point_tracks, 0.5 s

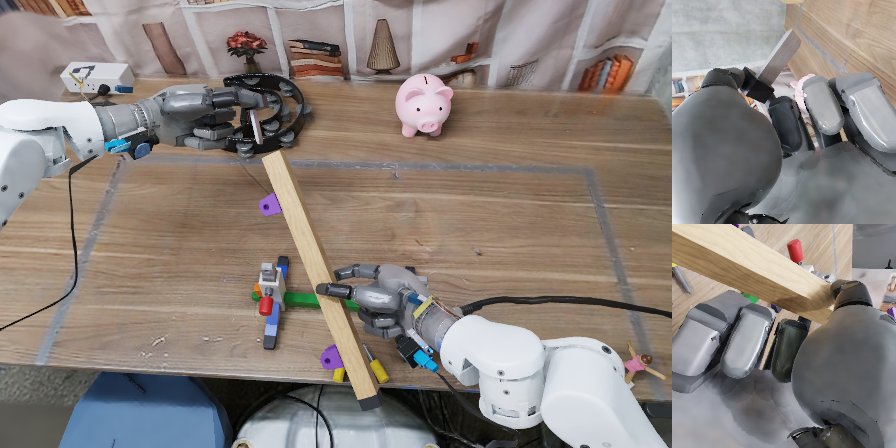R -16 91 662, -97 7 24, -23 8 -97, 26, tips -37 -147 233, -36 -183 234, -9 -140 134, 11 -142 126, 27 -153 114. L -120 -178 674, 99 9 -13, 14 -17 98, 26, tips -39 151 227, -39 186 228, -13 148 138, 9 151 137, 24 157 119. Camera 786, 0 -53 -85
0: (408.5, 282.9, 0.633)
1: (329.0, 283.2, 0.684)
2: (320.9, 290.1, 0.639)
3: (-0.037, -0.147, 0.233)
4: (-0.036, -0.183, 0.234)
5: (-0.009, -0.140, 0.134)
6: (0.011, -0.142, 0.126)
7: (0.027, -0.153, 0.114)
10: (177.9, 98.6, 0.689)
11: (259.5, 104.6, 0.696)
12: (249.7, 101.7, 0.651)
13: (-0.039, 0.151, 0.227)
14: (-0.039, 0.186, 0.228)
15: (-0.013, 0.148, 0.138)
16: (0.009, 0.151, 0.137)
17: (0.024, 0.157, 0.119)

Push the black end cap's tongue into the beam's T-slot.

0: (409.0, 282.6, 0.634)
1: (327.3, 284.7, 0.672)
2: (323.8, 287.7, 0.653)
10: (181.8, 115.1, 0.690)
11: (258.9, 106.8, 0.673)
12: (253.6, 104.5, 0.654)
